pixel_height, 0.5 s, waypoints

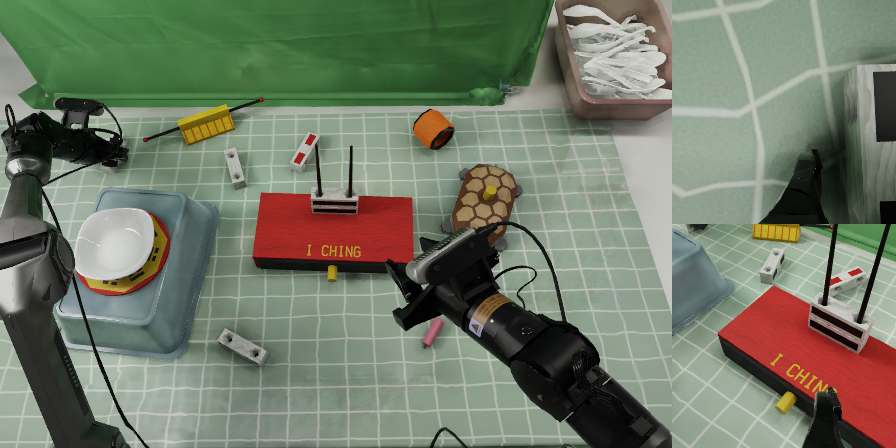R 85 589 247, -50 51 70, 81 0 58, 50. L -471 830 584, 8 87 48, 99 -1 -15, 51. Camera 848, -1 89 45, 100 2 0

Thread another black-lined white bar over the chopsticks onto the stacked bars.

R411259260500500500501 L111152018502500501449
